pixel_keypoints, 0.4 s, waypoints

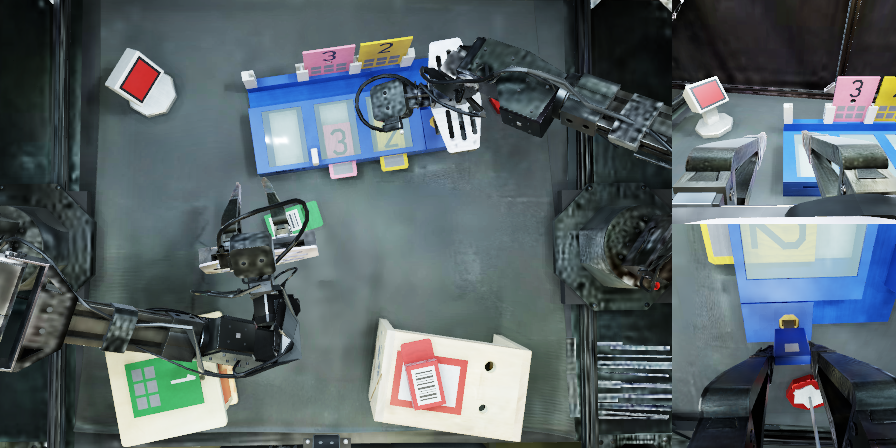R 164 -166 784, 1 4 100, -15 -99 5, 25. L -115 -48 704, -15 -94 29, 99 -15 3, 29. Camera 853, 2 -5 -100

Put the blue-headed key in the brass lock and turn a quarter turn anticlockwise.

R623306518607357515604325515 L426575500432444500401452500
